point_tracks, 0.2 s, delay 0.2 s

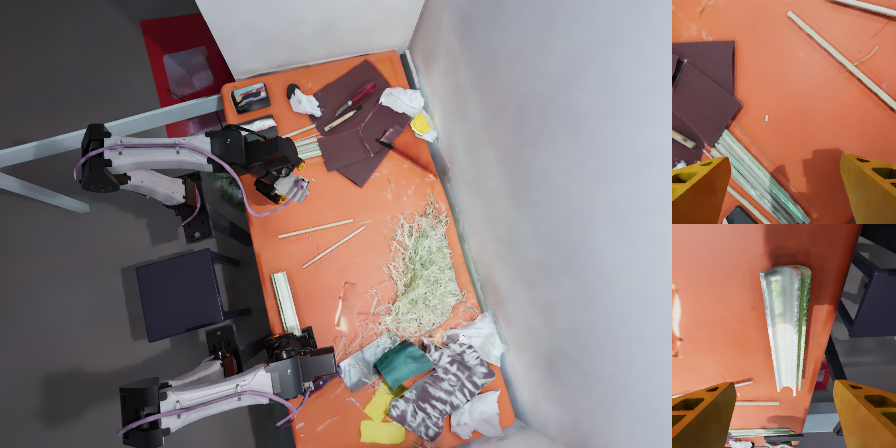R -114 283 928, -10 -11 99, -96 26 -7, 63. L -116 -109 951, 41 16 90, -51 85 8, 72. Camera 1067, 0 -19 -98
0: (289.8, 358.0, 0.809)
1: (306.9, 331.2, 0.931)
2: (275.0, 340.4, 0.925)
10: (264.4, 168.2, 0.843)
11: (282.5, 197.3, 0.955)
12: (300.4, 166.7, 0.948)

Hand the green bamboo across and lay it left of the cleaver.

0: (288.7, 359.1, 0.801)
1: (307.2, 331.6, 0.922)
2: (274.7, 341.0, 0.917)
10: (264.4, 168.2, 0.843)
11: (282.4, 197.4, 0.955)
12: (300.4, 166.6, 0.948)
